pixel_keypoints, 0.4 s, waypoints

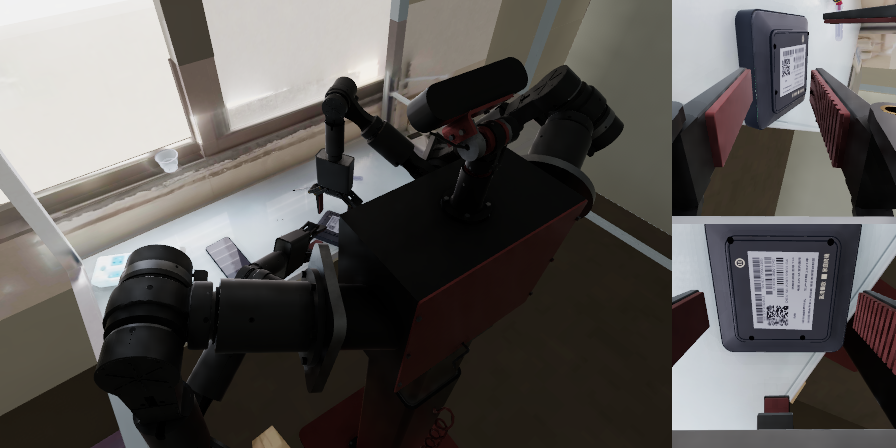R -3 -21 1189, 0 68 73, 90 32 -30, 86. L -46 32 1132, 38 -22 90, 23 -92 -32, 39. Camera 912, 0 -69 -73

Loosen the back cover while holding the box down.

R499455524484492522515508521 L472532530493500527488531528
